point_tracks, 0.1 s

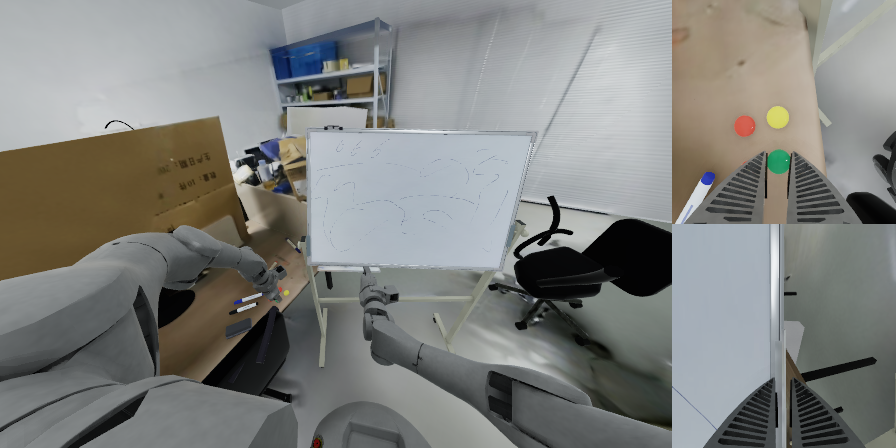R 132 208 870, 3 -25 97, -1 97 25, 15. L -287 368 957, 3 63 77, 76 49 -43, 25. Base. Head 12 36. Camera 674, -8 -81 -58
0: (369.0, 285.0, 0.754)
1: (365.5, 266.7, 0.865)
2: (365.1, 273.8, 0.874)
10: (270.8, 289.4, 0.864)
11: (280.8, 301.5, 0.947)
12: (275.0, 295.4, 0.967)
base: (0.000, 0.000, 0.000)
head: (0.204, 0.627)

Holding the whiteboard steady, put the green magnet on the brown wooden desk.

0: (369.0, 285.0, 0.754)
1: (365.4, 267.5, 0.866)
2: (365.2, 273.0, 0.873)
10: (271.0, 289.8, 0.865)
11: (280.3, 301.2, 0.950)
12: (275.8, 296.5, 0.965)
